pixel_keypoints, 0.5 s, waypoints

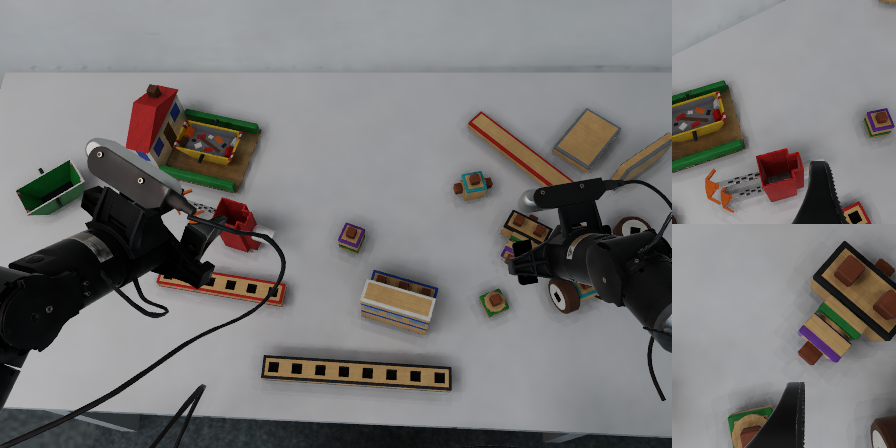R 279 36 796, -2 -1 100, 98 -18 2, 69. L -147 -13 627, 43 -33 84, 82 53 -21, 50. Camera 849, -6 -41 -91

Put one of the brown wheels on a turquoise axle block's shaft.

R788530533716518532786517523 L429365662516402624486342632
